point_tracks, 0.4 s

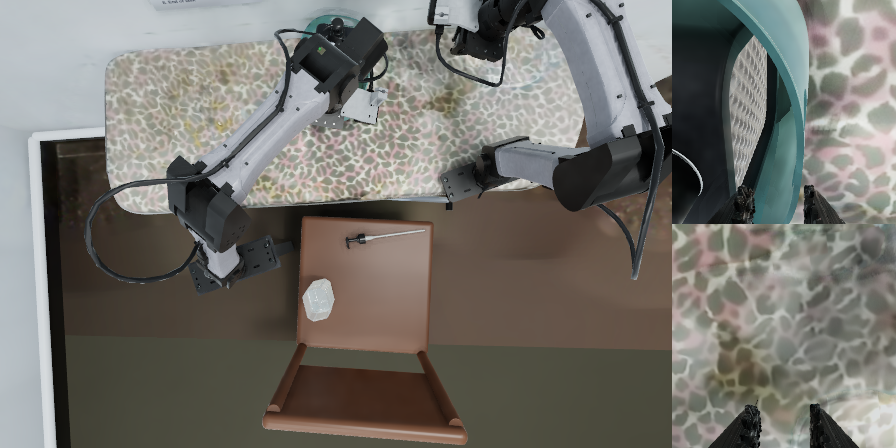R 222 -324 649, -24 -8 97, 16 -99 -4, 21. L -21 -239 721, -9 -17 98, -15 98 16, 20. Camera 849, -6 0 -100
0: (504.4, 12.8, 0.532)
1: (456.6, 56.5, 0.649)
2: (460.4, 34.0, 0.648)
10: (329.9, 94.2, 0.603)
11: (324.0, 115.4, 0.724)
12: (326.8, 94.8, 0.717)

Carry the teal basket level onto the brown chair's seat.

0: (504.4, 12.8, 0.532)
1: (456.6, 56.4, 0.649)
2: (460.4, 34.1, 0.648)
10: (332.3, 98.2, 0.633)
11: (323.7, 121.0, 0.753)
12: (326.6, 101.6, 0.749)
